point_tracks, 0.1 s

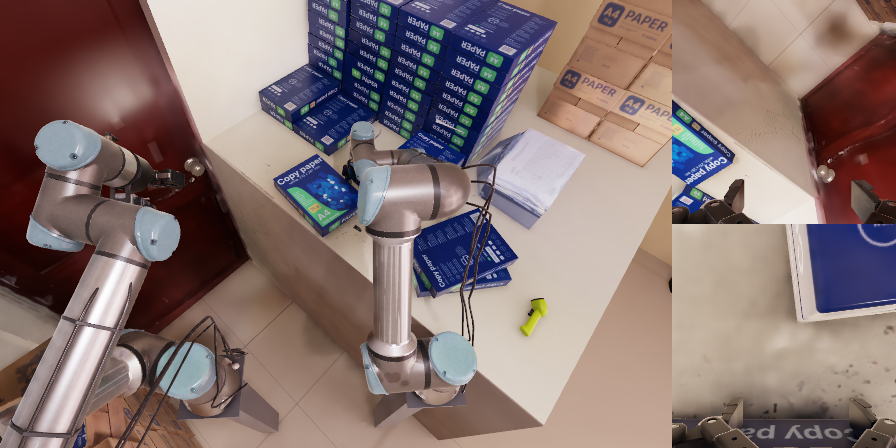R 80 -120 1372, -1 56 83, 64 64 -42, 88. L -412 -89 837, -3 9 100, -100 3 -3, 88. Camera 1082, 1 -56 -83
0: (358.7, 171.6, 1.272)
1: (347.5, 184.5, 1.394)
2: (366.1, 201.4, 1.349)
10: (133.2, 174.3, 0.718)
11: (137.4, 186.8, 0.835)
12: (183.9, 185.4, 0.839)

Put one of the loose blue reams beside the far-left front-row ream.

0: (356.3, 174.1, 1.260)
1: (345.8, 186.6, 1.383)
2: (363.3, 204.5, 1.335)
